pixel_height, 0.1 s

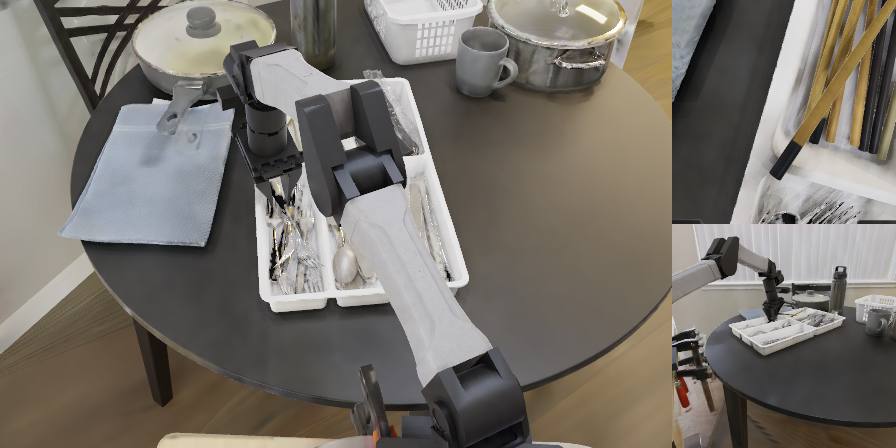R -88 787 833, -5 97 23, 92 -4 39, 23. Camera 819, 0 71 70, 100 0 0

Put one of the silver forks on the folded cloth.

R279197032501500500477
